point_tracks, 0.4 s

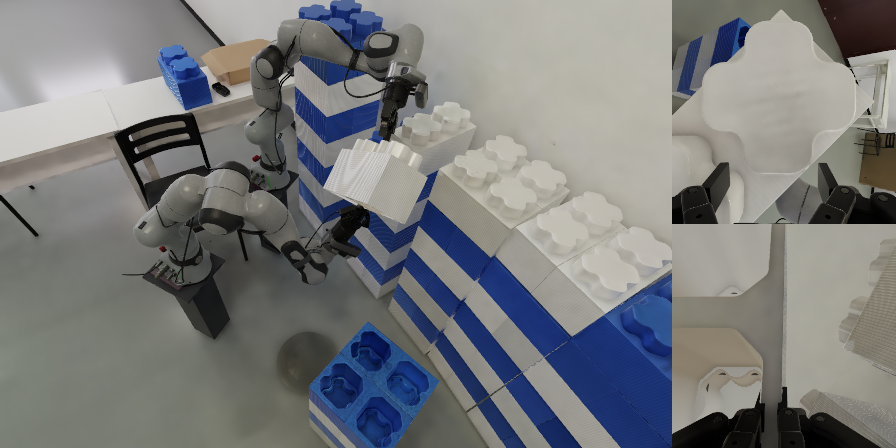R 108 -69 1252, 58 -67 -47, 80 36 48, 11. L 146 -258 1105, -26 96 -3, -25 -10 -96, 75. Camera 1866, 5 -63 -77
0: (346.7, 227.0, 1.308)
1: (363.9, 202.2, 1.244)
2: (370.7, 205.6, 1.259)
10: (394.0, 102.0, 1.108)
11: (381.8, 134.4, 1.059)
12: (385.8, 144.4, 1.151)

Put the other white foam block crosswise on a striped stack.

0: (346.7, 226.9, 1.308)
1: (365.1, 202.8, 1.247)
2: (369.5, 205.0, 1.256)
10: (392.8, 113.1, 1.105)
11: (381.0, 145.9, 1.054)
12: (384.9, 155.3, 1.146)
